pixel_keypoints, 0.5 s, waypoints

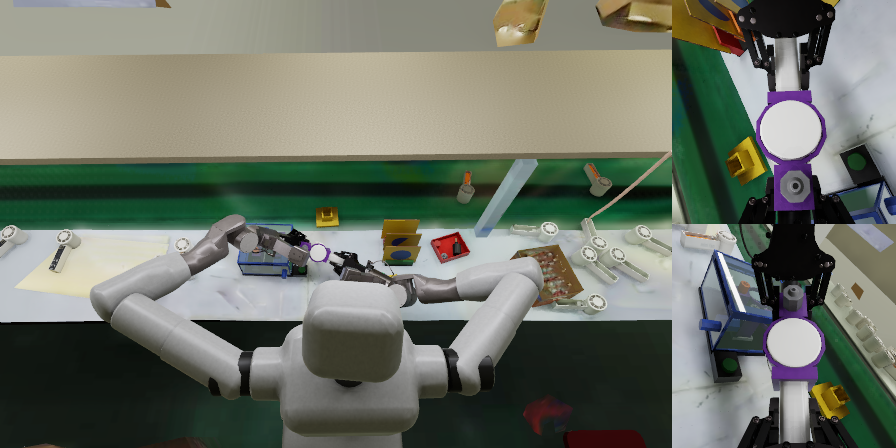R -2 114 1224, -75 -34 57, 38 -92 -6, 26. L -106 71 1218, 57 18 80, -39 92 7, 30. Camera 1234, 0 -52 -85

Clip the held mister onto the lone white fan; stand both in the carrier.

R528575499496566500503538499 L442525500467537499469528501
